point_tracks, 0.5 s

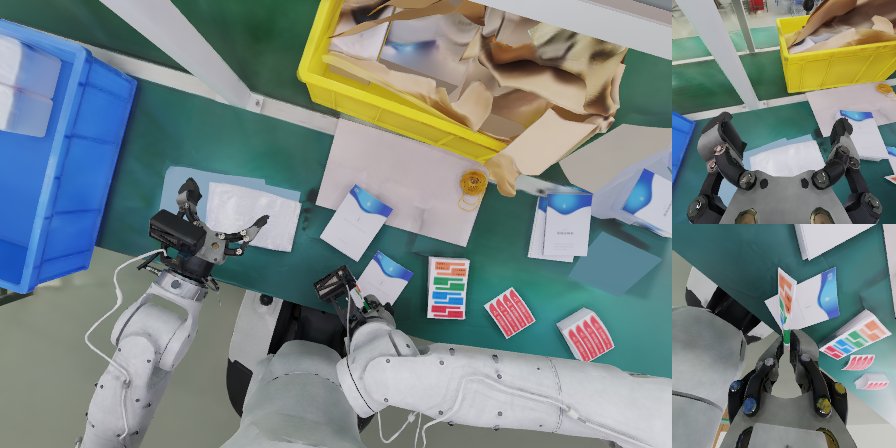R 66 172 693, 1 -10 99, 84 -54 -6, 8. L -174 -47 575, 42 -89 19, 90 44 4, 120. Camera 782, -1 10 -100
0: (374.4, 333.6, 0.574)
1: (362.7, 312.3, 0.694)
2: (374.2, 305.1, 0.692)
10: (197.0, 260.5, 0.551)
11: (270.4, 214.2, 0.578)
12: (194.5, 177.5, 0.572)

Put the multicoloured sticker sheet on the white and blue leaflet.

0: (400.1, 312.6, 0.603)
1: (385.0, 295.3, 0.723)
2: (395.3, 289.2, 0.722)
